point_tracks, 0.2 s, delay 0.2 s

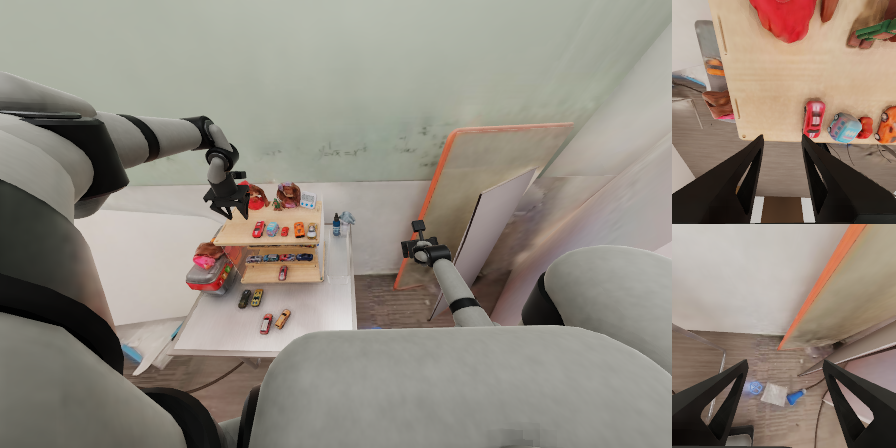R 343 93 810, 14 -1 99, 98 -17 -14, 89. L -299 -24 575, -1 72 69, 100 -3 5, 45. Base. Camera 693, 0 -72 -69
0: (424.9, 249.6, 0.691)
1: (402.7, 247.4, 0.818)
2: (428.9, 243.6, 0.803)
10: (222.2, 181.6, 0.492)
11: (249.0, 215.7, 0.576)
12: (227.3, 216.4, 0.573)
base: (0.000, 0.000, 0.000)

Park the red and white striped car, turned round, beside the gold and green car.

0: (424.8, 249.7, 0.691)
1: (402.7, 247.4, 0.818)
2: (428.9, 243.6, 0.803)
10: (222.2, 181.6, 0.492)
11: (249.3, 215.7, 0.576)
12: (227.1, 216.4, 0.573)
base: (-0.003, -0.020, 0.000)
